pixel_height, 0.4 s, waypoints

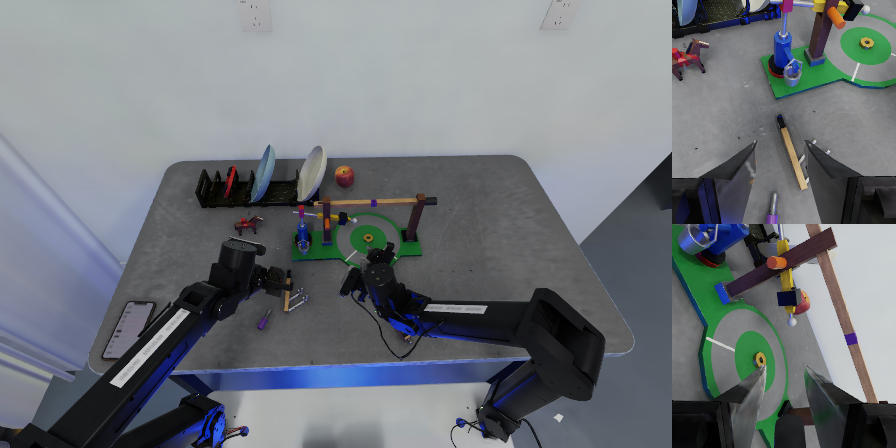R 85 693 466, -18 34 93, 38 -84 38, 31. L -153 667 400, 20 71 67, 96 -1 -27, 37. Camera 832, 1 78 63, 100 -1 0

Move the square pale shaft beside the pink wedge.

R390291106456518537500 L268271165500500500501
